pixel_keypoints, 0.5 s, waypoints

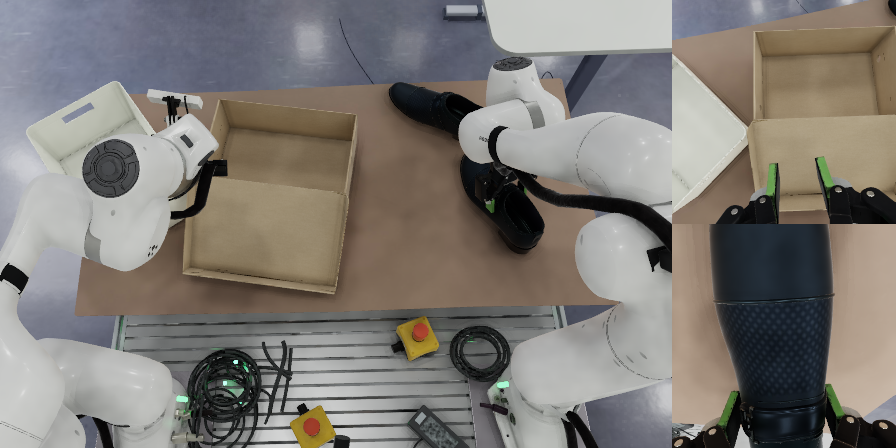R 379 -50 1238, 18 70 69, 91 -38 15, 76. L -240 -99 995, 8 -10 99, 100 0 -8, 39. Camera 1177, -1 -40 -92

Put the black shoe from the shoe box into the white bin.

R680365416665442424688428420 L344418500386418500351418500
